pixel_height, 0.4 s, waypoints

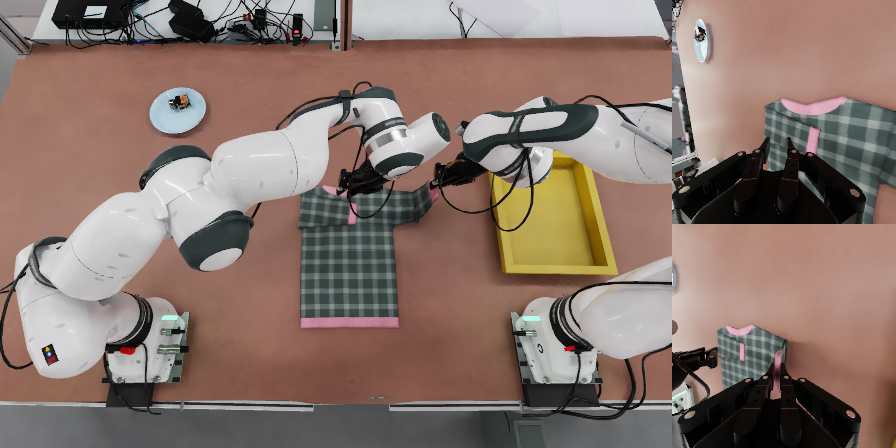R 267 913 462, -45 89 0, 89 45 1, 11. L 19 934 451, -56 83 -2, 83 56 0, 31. Camera 1038, -1 93 36, 100 1 0

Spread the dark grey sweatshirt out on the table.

R435185125500500500489 L347193100502500500501
